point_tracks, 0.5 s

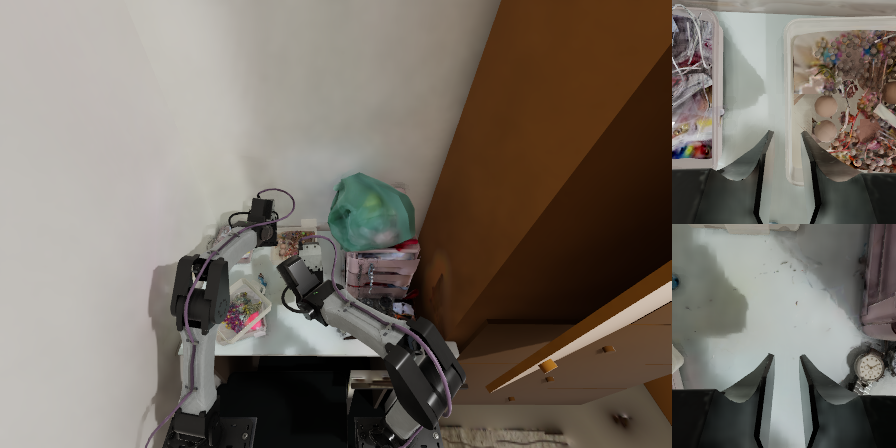R -74 183 831, -7 -12 99, 100 -6 7, 20. L -240 61 1024, -6 1 100, 100 -2 6, 21. Camera 866, 2 -69 -73
0: (310.2, 302.9, 0.713)
1: (304.0, 287.0, 0.830)
2: (317.7, 286.0, 0.833)
10: (262.9, 242.9, 0.904)
11: (275.1, 240.8, 1.026)
12: (263.5, 241.1, 1.023)

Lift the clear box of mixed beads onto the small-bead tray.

0: (309.5, 302.2, 0.713)
1: (303.1, 286.3, 0.830)
2: (316.8, 285.3, 0.833)
10: (263.4, 242.1, 0.904)
11: (275.5, 239.6, 1.025)
12: (264.1, 240.1, 1.022)
